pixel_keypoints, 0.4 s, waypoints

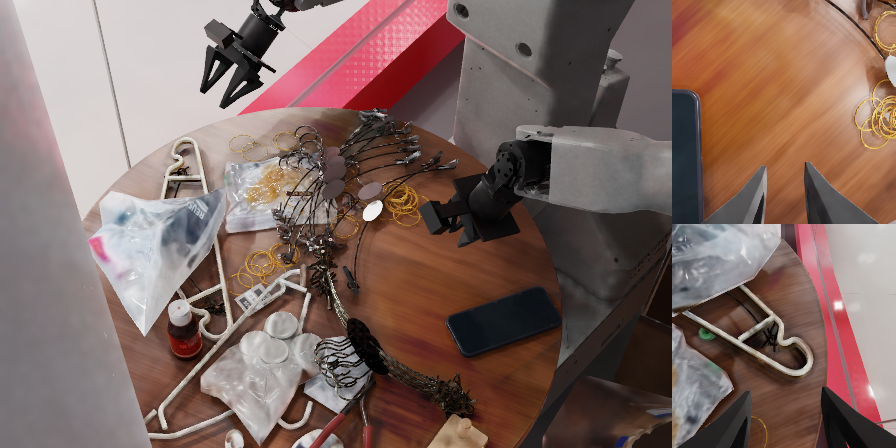R -199 -214 1839, -58 81 11, -72 -57 41, 44. L 185 17 1659, -34 48 81, -38 -85 35, 23. Camera 1459, 0 -59 -81

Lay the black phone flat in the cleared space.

R422217500395323500367291501 L713506475670565472685604465
